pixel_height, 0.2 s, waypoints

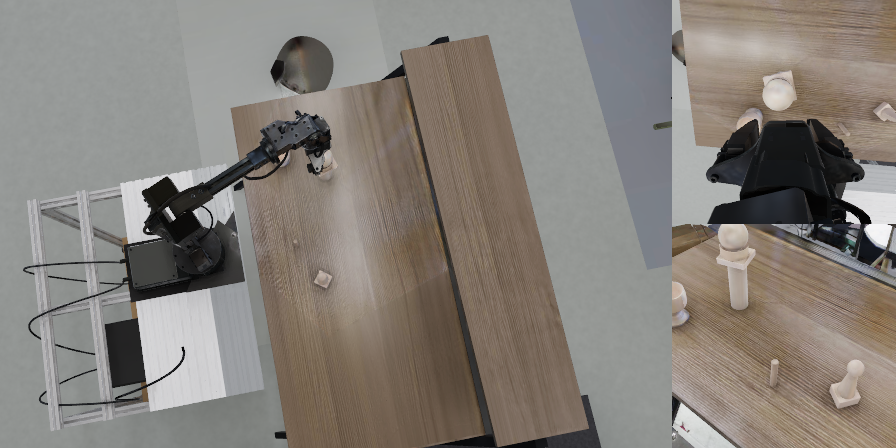R -55 1125 344, 0 100 1, 28 1 -96, 50. Camera 1323, -1 98 18, 100 1 0

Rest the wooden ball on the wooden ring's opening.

R307156204500501500501
